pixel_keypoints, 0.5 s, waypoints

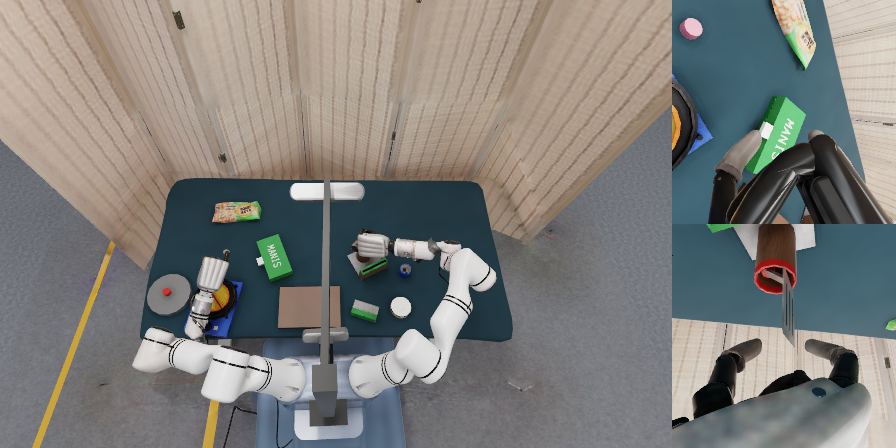R 106 60 1349, -15 -26 95, -98 19 -11, 44, tips 13 90 127, 5 129 152, -8 78 94, -25 81 77, -43 76 77. L -391 124 1300, 23 -26 94, 41 -85 -33, 43, tips 21 91 124, 45 127 144, 34 76 79, 51 74 70, 61 80 51. Camera 1396, 1 -49 -87

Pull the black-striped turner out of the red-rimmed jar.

R536541526534524524521528524t500500500i500500500 L368573500391540499385566501t500500500i500499500
